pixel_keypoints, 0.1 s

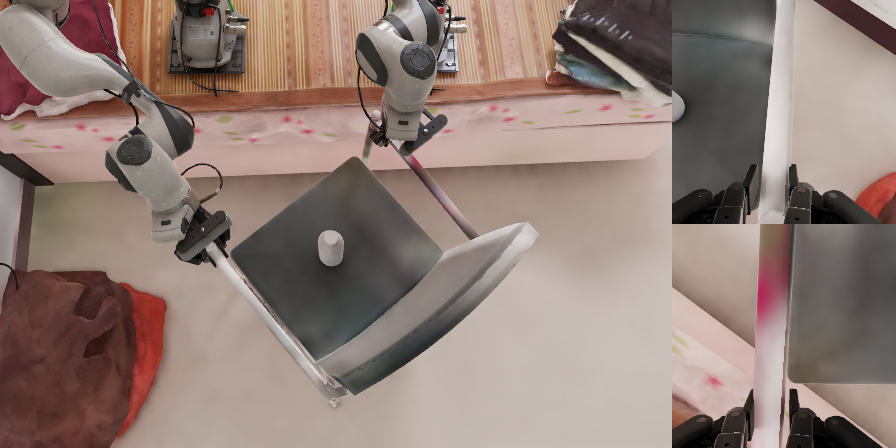R 128 -207 1420, -6 27 96, -76 61 -22, 29. L -266 75 1334, 29 60 75, -73 64 -23, 30. Camera 1459, -1 -26 -96

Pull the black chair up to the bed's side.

R562337498557367496551375500 L359505499381556501387548496
